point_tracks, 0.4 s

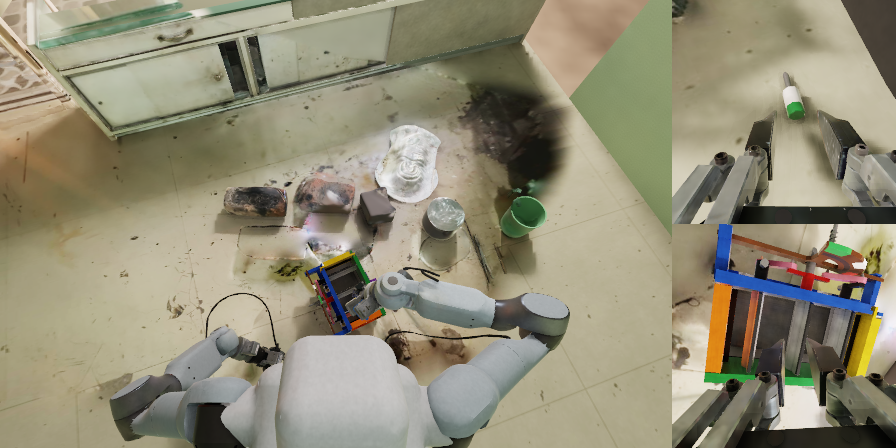R 66 249 1248, -28 24 93, -61 -80 2, 19. L -161 536 1374, 72 49 50, -20 83 -52, 33. Camera 1509, 2 -41 -91
0: (368.6, 295.9, 1.137)
1: (359.2, 302.7, 1.248)
2: (352.2, 293.4, 1.248)
10: (266.2, 358.6, 1.315)
11: (290.6, 375.9, 1.361)
12: (294.3, 361.2, 1.388)

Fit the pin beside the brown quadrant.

0: (368.5, 295.9, 1.136)
1: (359.2, 302.8, 1.248)
2: (352.1, 293.4, 1.248)
10: (268.4, 359.4, 1.322)
11: (292.6, 376.7, 1.367)
12: (296.3, 361.8, 1.395)
